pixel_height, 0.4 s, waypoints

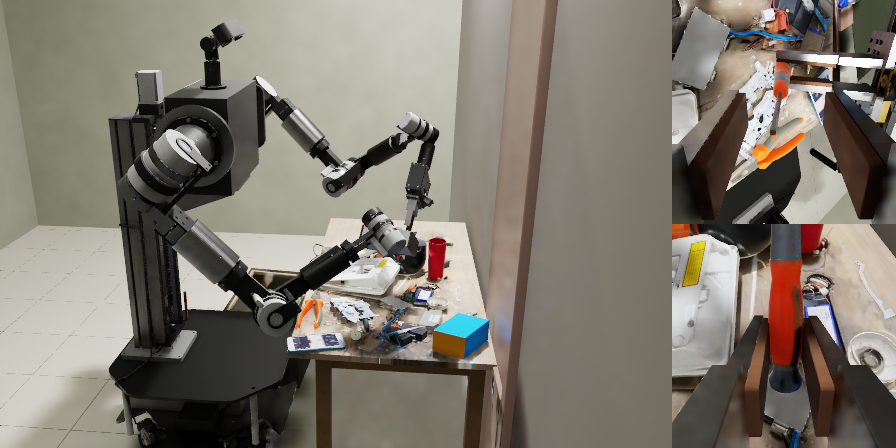R 182 739 1765, 31 64 70, 91 0 -40, 13. L 212 666 1827, -26 76 -59, -21 -64 -73, 32. Camera 913, 0 34 94, 100 0 0

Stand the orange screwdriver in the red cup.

R399255174500500500495 L407231229501500500490
